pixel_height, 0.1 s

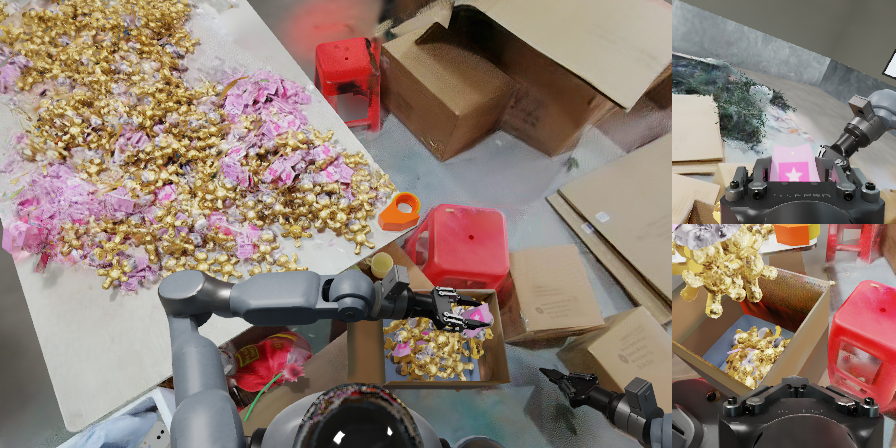R 505 1066 96, -44 75 49, 84 15 52, 0. L 312 886 195, 96 27 -7, 3 -35 -94, 49. Camera 1470, 0 91 42, 100 0 0

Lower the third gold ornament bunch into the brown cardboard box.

R543371404 L482314584500500500458
